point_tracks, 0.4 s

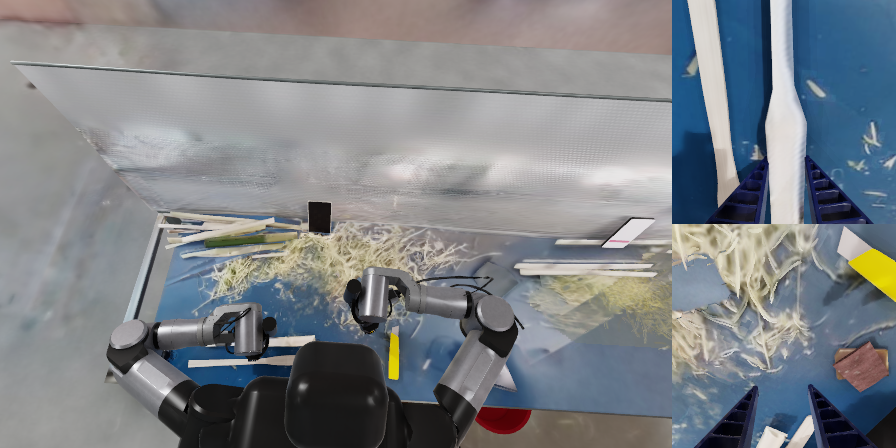R 71 294 1074, -2 42 91, 44 81 -37, 42. L -250 377 1114, -16 42 89, -3 -90 43, 30. Camera 1197, 2 -43 -90
0: (362.2, 311.9, 0.966)
1: (354.2, 310.3, 1.086)
2: (363.7, 328.9, 1.063)
10: (256.5, 336.8, 1.007)
11: (258.5, 333.8, 1.125)
12: (257.4, 350.2, 1.103)

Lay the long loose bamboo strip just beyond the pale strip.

0: (362.3, 311.9, 0.966)
1: (354.2, 310.2, 1.086)
2: (363.8, 329.0, 1.063)
10: (256.8, 337.5, 1.014)
11: (259.0, 332.0, 1.135)
12: (257.7, 353.1, 1.107)
